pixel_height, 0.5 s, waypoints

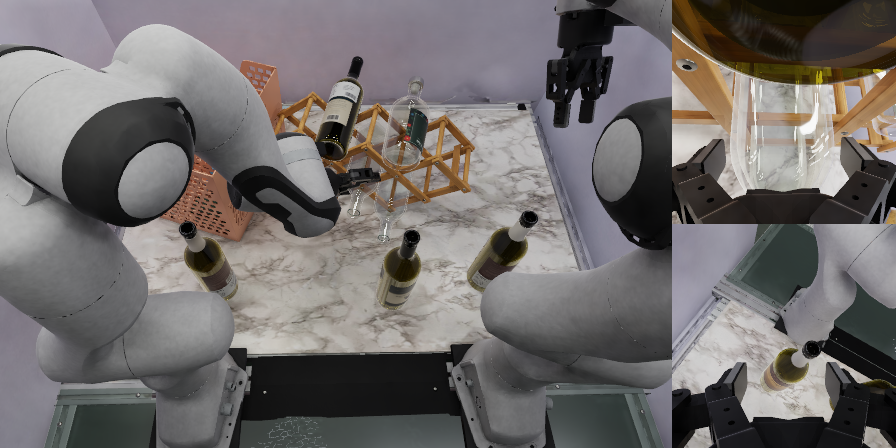R 396 517 500, 6 76 -65, -86 -29 -42, 60. L 67 794 559, 74 53 42, 63 -76 -15, 85. Camera 935, 1 87 50, 100 -1 0

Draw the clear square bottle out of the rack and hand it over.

R574117418500500500501 L362183143501500500501
